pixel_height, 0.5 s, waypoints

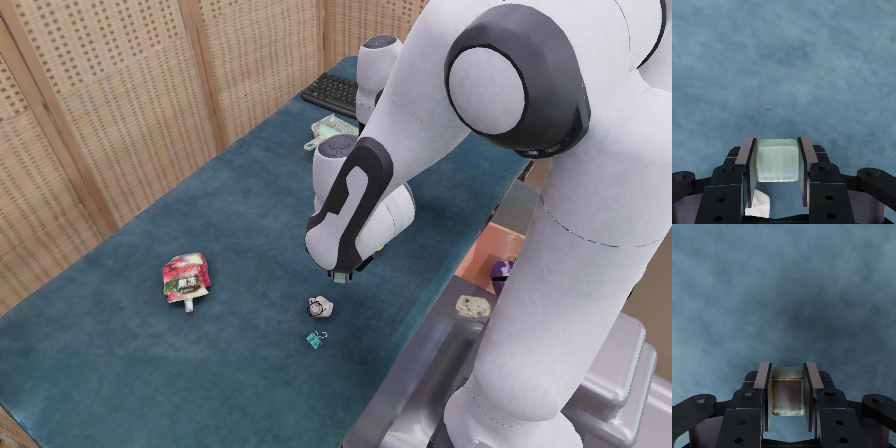R 90 809 920, 1 100 -5, 99 -2 -16, 17. L 9 800 603, 1 100 2, 99 -1 -17, 22. Camera 864, 0 74 68, 100 0 0

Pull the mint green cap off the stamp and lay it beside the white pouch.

R373170058505500501483 L340272062499500500478
